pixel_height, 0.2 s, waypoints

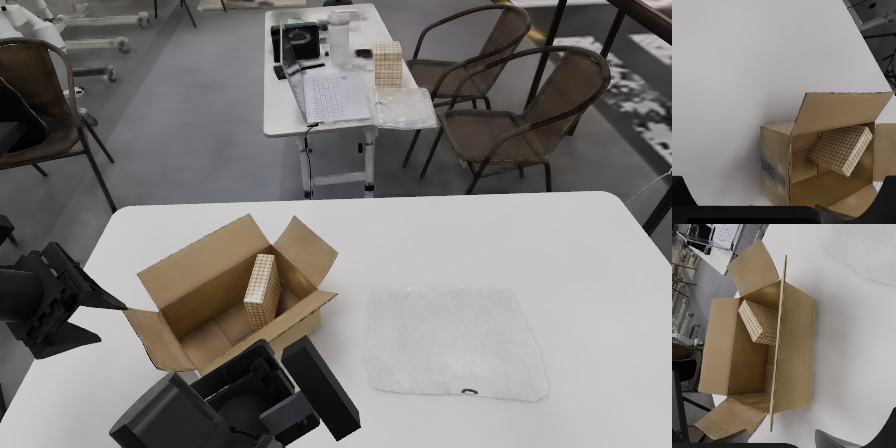R -138 481 210, -4 59 80, 52 70 -49, 57. L -319 470 306, 25 82 52, 65 -54 53, 53. Camera 655, -2 70 72, 100 3 0

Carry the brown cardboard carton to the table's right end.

R212395164502508509501 L106323191501499497499
